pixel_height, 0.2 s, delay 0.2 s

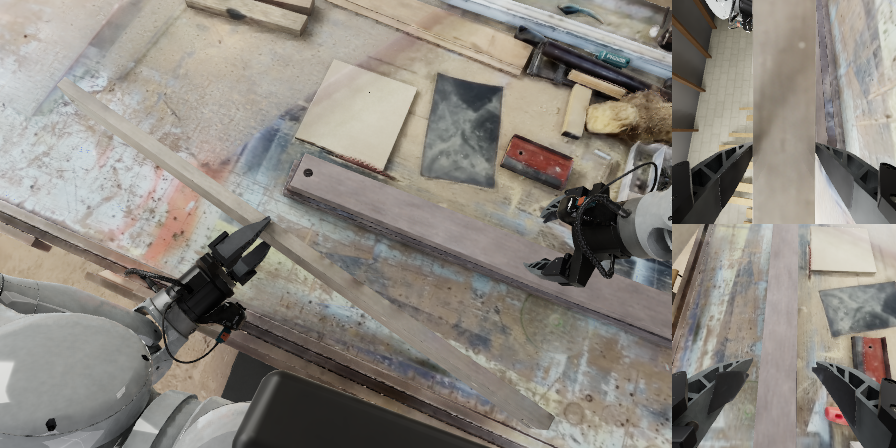R 311 705 213, -40 90 18, 38 -2 92, 78. L -105 696 226, 71 2 70, -1 100 -2, 66. Camera 835, 0 95 32, 100 0 0

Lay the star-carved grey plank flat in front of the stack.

R540242130498500499501 L271231153514502490481
